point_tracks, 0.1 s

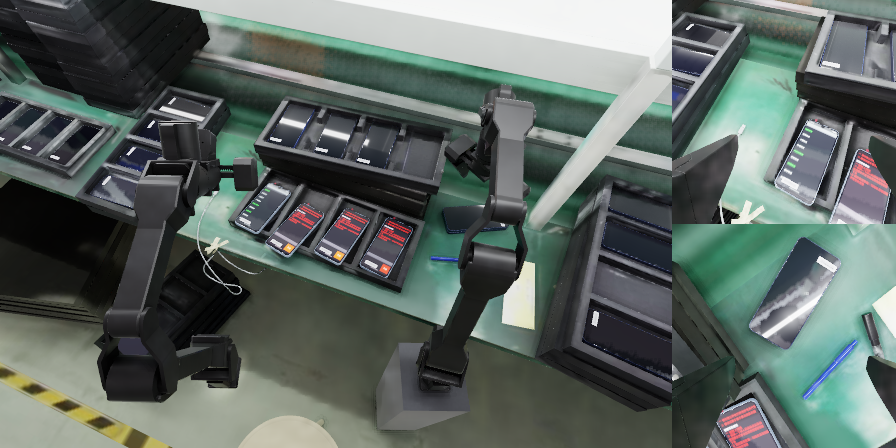R 324 -83 835, 19 40 90, 57 70 -43, 85. L -243 -117 773, 3 -31 95, 100 2 -2, 86. Camera 866, -2 -53 -85
0: (489.0, 157.6, 0.727)
1: (462.5, 172.3, 0.857)
2: (496.6, 202.9, 0.813)
10: (198.4, 179.5, 0.659)
11: (245.4, 168.5, 0.772)
12: (195.2, 167.8, 0.774)

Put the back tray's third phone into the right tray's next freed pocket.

0: (484.9, 155.4, 0.731)
1: (459.0, 170.2, 0.861)
2: (493.4, 200.0, 0.817)
10: (198.4, 179.6, 0.659)
11: (245.4, 168.5, 0.772)
12: (195.3, 167.9, 0.774)
